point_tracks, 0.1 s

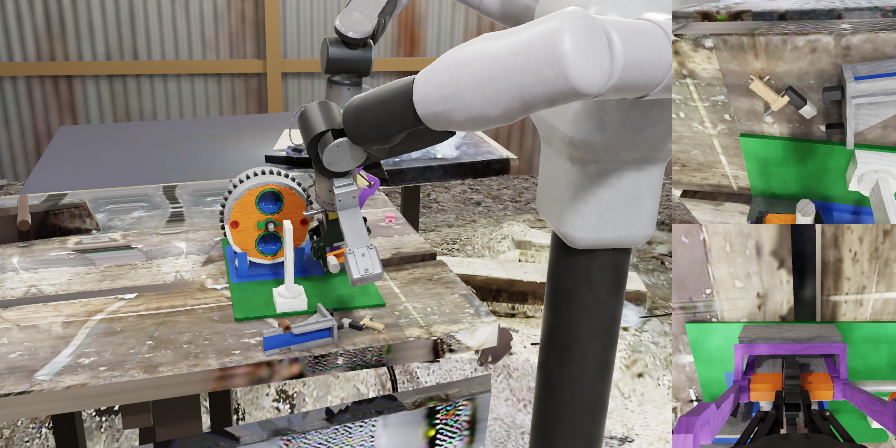R -3 -23 1274, -10 94 34, 20 35 -91, 15. L 7 46 1157, 4 59 80, -97 23 -13, 46. Camera 531, 0 -93 -36
0: (341.6, 141.4, 1.234)
1: (332.3, 207.1, 1.290)
2: (336.4, 214.1, 1.258)
10: (338.0, 206.1, 1.061)
11: (319.7, 259.2, 1.153)
12: (361.5, 249.1, 1.161)

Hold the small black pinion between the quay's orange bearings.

0: (341.8, 141.6, 1.233)
1: (333.4, 208.7, 1.283)
2: (335.8, 212.7, 1.265)
10: (336.4, 202.5, 1.070)
11: (332.5, 251.3, 1.166)
12: (345.1, 248.4, 1.169)
